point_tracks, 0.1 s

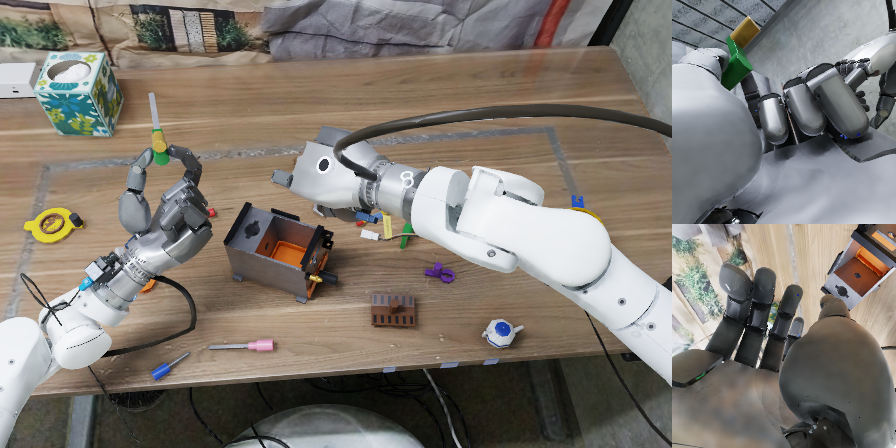R -33 -39 744, -38 38 84, -74 -67 -2, 30, tips -72 143 235, -73 183 232, -92 134 186, -105 129 162, -107 127 139. L -222 -91 710, 11 -66 -74, 95 -15 28, 16, tips -68 148 217, -68 175 218, -36 153 135, -15 153 131, 1 157 123. Camera 876, 0 -55 -84
0: (346.3, 149.6, 0.643)
1: (324.7, 207.1, 0.744)
2: (296.8, 181.7, 0.743)
3: (-0.072, 0.143, 0.235)
4: (-0.073, 0.183, 0.232)
5: (-0.092, 0.134, 0.186)
6: (-0.105, 0.129, 0.162)
7: (-0.107, 0.127, 0.139)
10: (171.2, 216.3, 0.799)
11: (175.3, 150.8, 0.715)
12: (146.1, 154.2, 0.705)
13: (-0.068, 0.148, 0.217)
14: (-0.068, 0.175, 0.218)
15: (-0.036, 0.153, 0.135)
16: (-0.015, 0.153, 0.131)
17: (0.001, 0.157, 0.123)

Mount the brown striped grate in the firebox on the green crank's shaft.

0: (365.7, 162.7, 0.667)
1: (346.6, 223.3, 0.764)
2: (318.2, 197.2, 0.768)
10: (171.1, 216.2, 0.799)
11: (168.8, 151.5, 0.713)
12: (152.5, 153.4, 0.707)
